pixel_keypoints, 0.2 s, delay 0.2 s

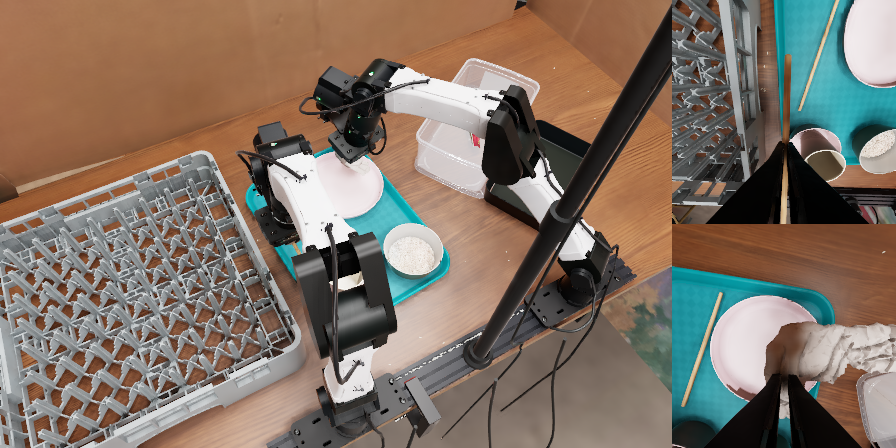R 30 -144 1093, -13 38 92, 76 -55 33, 4. L -80 26 921, -4 47 88, 88 -40 26, 6. Camera 941, 0 -54 -84

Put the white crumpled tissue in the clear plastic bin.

R538315445519368451525362450 L414465496427514495416520497
